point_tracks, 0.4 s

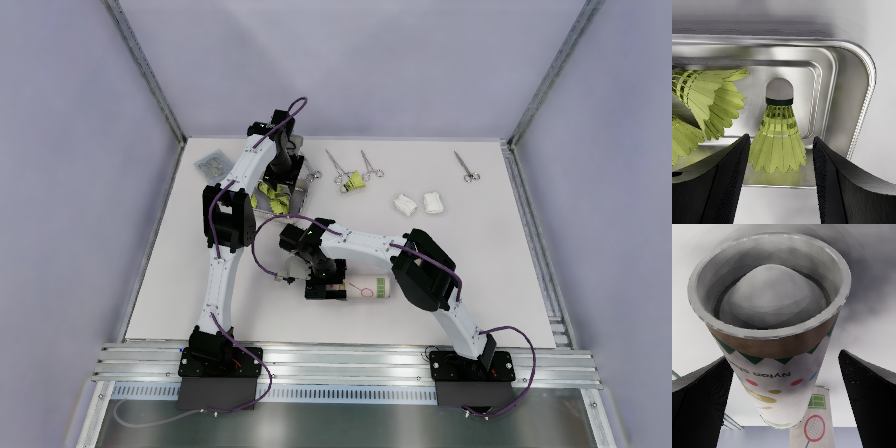R 15 159 985, 8 53 84, 0 -85 53, 84. L -157 -109 1110, 7 30 95, 96 23 -14, 48. Camera 963, -1 -52 -86
0: (338.1, 263.5, 0.884)
1: (341.8, 301.6, 0.958)
2: (341.4, 265.7, 1.013)
10: (275.1, 170.9, 0.996)
11: (294.9, 190.6, 1.105)
12: (273.7, 185.8, 1.115)

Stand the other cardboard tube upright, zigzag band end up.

0: (336.9, 266.3, 0.885)
1: (340.2, 297.7, 0.968)
2: (340.3, 273.3, 1.005)
10: (274.9, 170.6, 0.994)
11: (294.8, 190.1, 1.103)
12: (273.6, 185.2, 1.113)
